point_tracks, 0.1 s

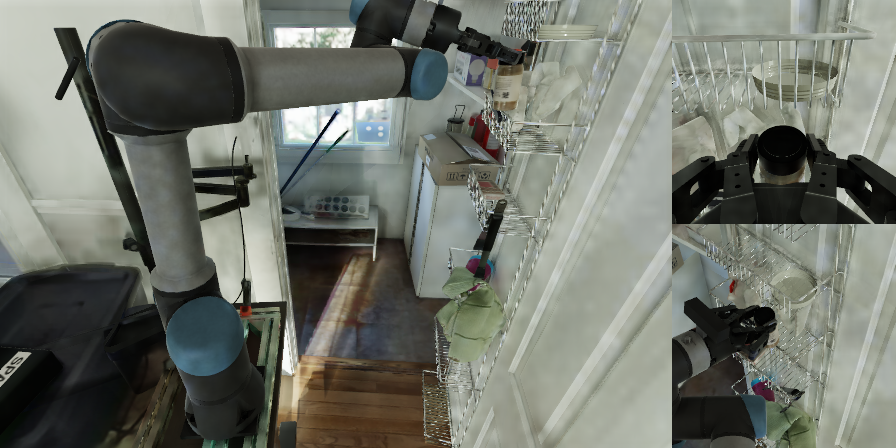R 319 -317 610, 93 35 -2, -22 53 -82, 42. Camera 659, 0 -84 -54
0: (446.3, 32.5, 0.613)
1: (503.3, 53.0, 0.636)
2: (510.4, 56.2, 0.585)

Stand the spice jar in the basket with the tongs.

0: (440.9, 30.7, 0.609)
1: (500.2, 52.3, 0.617)
2: (502.7, 53.4, 0.599)
